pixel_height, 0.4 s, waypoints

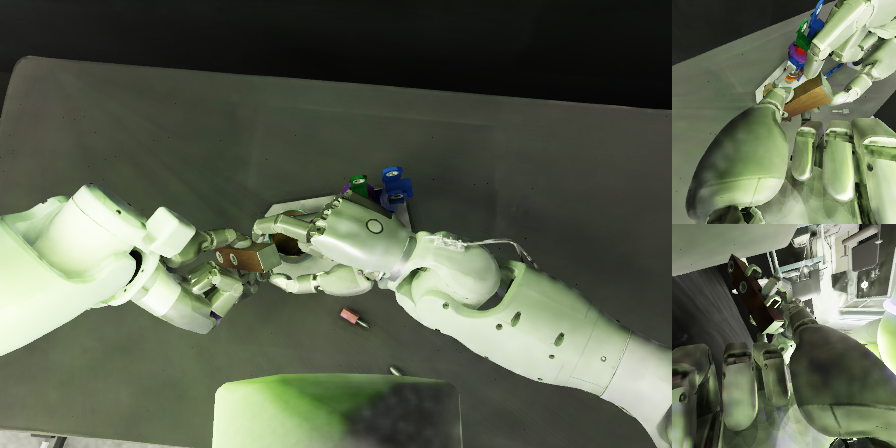R -77 809 199, -87 48 -5, 32 48 -82, 42, tips -54 -65 201, -52 -117 200, -29 -73 101, -9 -77 96, 10 -85 87. L -105 836 206, 77 39 50, 30 47 -83, 26, tips -44 79 195, -45 114 195, -23 80 98, -2 81 92, 15 86 84. Camera 1053, 0 96 28, 100 0 0

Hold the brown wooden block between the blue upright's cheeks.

R265259241500500500458t504491497i504509498m500500500r500500500 L251256218500500500474m500500500
